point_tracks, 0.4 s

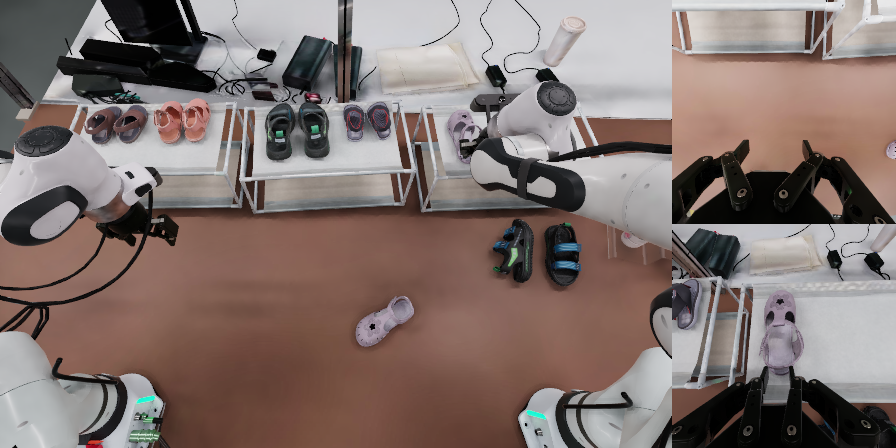R 369 -189 976, -4 6 100, 100 -5 4, 36. L -418 42 834, 1 46 89, 100 -1 0, 83. Camera 1012, 0 -46 -89
0: (494.0, 141.2, 0.857)
1: (462.6, 154.2, 0.975)
2: (483.3, 153.4, 0.977)
10: (126.6, 217.7, 0.727)
11: (176.3, 242.3, 0.833)
12: (131.4, 242.7, 0.834)

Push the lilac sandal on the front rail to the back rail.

0: (489.0, 134.8, 0.875)
1: (459.9, 148.5, 0.995)
2: (480.3, 147.6, 0.995)
10: (126.7, 217.7, 0.727)
11: (176.4, 242.3, 0.833)
12: (131.3, 242.6, 0.834)
